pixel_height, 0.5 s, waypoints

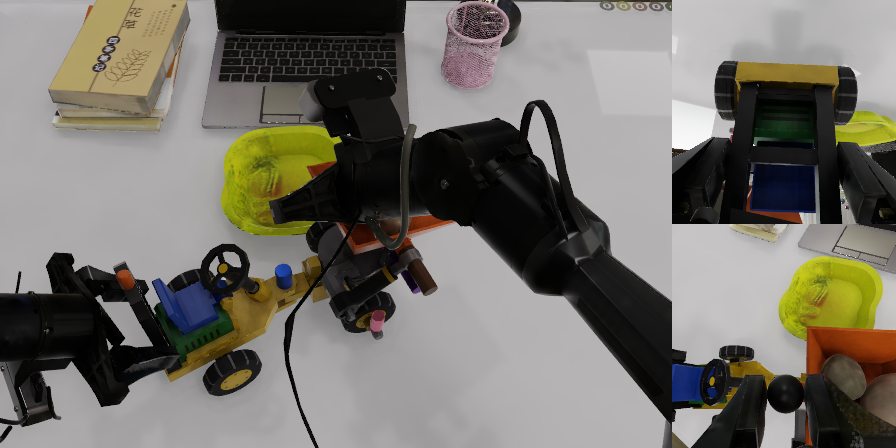R -13 513 382, -48 75 45, 84 25 49, 23. L -187 616 300, 63 69 36, -50 0 87, 66. Camera 726, 0 83 56, 100 0 0

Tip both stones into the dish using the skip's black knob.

R336176227508500497489 L148323110500500500494
